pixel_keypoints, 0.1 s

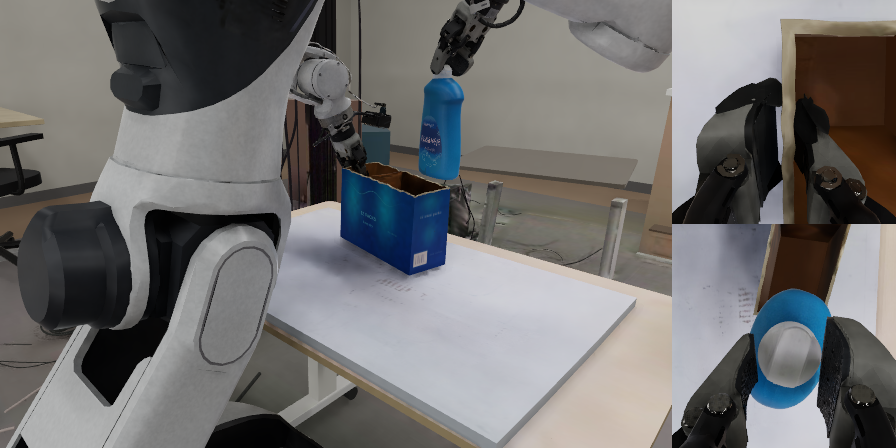R 184 -271 855, -40 65 65, 71 -24 67, 33. L 58 -107 1134, 37 77 52, 53 28 -80, 3. Camera 416, 0 -95 -33

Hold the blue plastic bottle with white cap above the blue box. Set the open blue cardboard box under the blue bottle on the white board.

R647173525604267534610267509 L511365486532433490527431485
